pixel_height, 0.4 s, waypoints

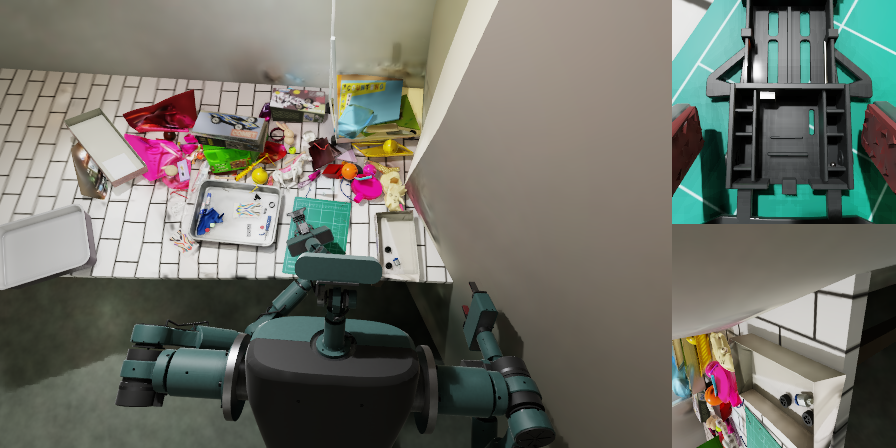R 427 1150 177, 5 65 76, -4 76 -65, 86. L -99 1296 429, -22 84 50, 92 0 40, 59. Camera 1324, 1 94 34, 100 -1 0

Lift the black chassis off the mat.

R469297173500500500500 L305235021500500499501
